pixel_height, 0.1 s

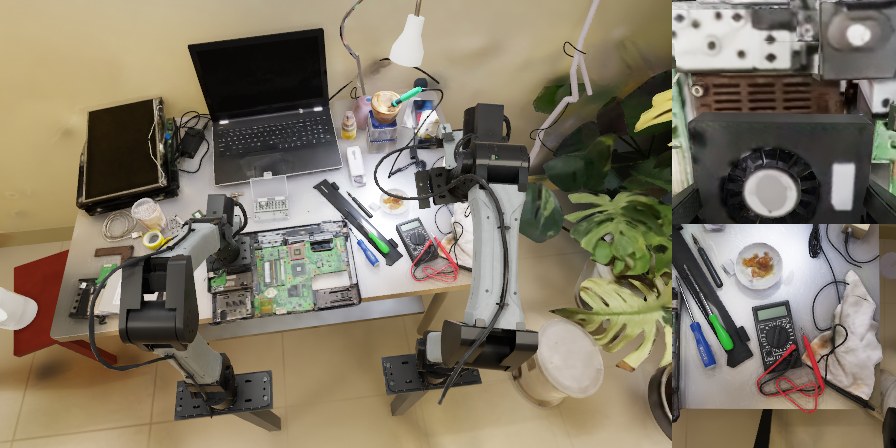R 199 655 462, -5 89 46, 99 -1 13, 98. L -276 939 450, -2 98 19, 99 0 14, 69. Camera 972, -2 86 51, 100 2 0

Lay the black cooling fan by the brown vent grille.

R440190304500507501500 L236262033499501499515
